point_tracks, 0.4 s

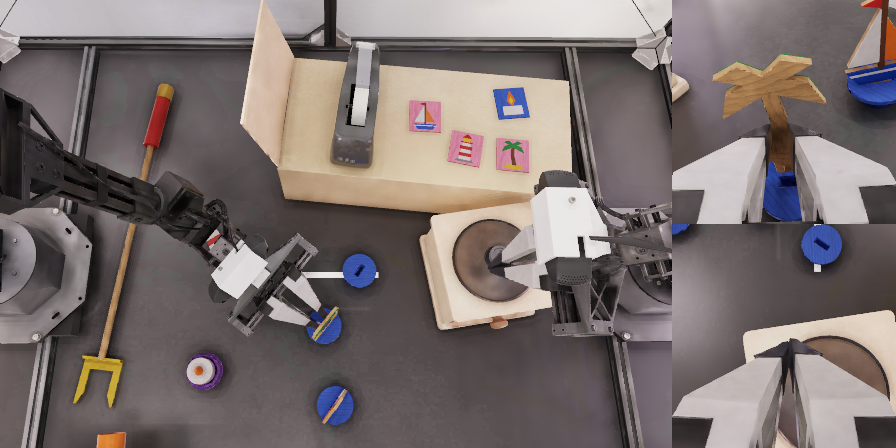R 188 47 558, -58 24 78, -1 -96 29, 0. L -22 133 718, 77 63 12, -63 78 -4, 8. Camera 795, 1 -30 -95
0: (622.0, 243.8, 0.465)
1: (510.8, 276.5, 0.555)
2: (508.8, 258.3, 0.561)
10: (252.6, 266.2, 0.704)
11: (314.0, 327.6, 0.717)
12: (326.8, 311.8, 0.719)

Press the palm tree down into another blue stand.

0: (621.9, 243.8, 0.465)
1: (510.8, 276.5, 0.555)
2: (508.8, 258.3, 0.561)
10: (253.2, 266.3, 0.711)
11: (316.0, 324.9, 0.723)
12: (325.0, 313.7, 0.724)
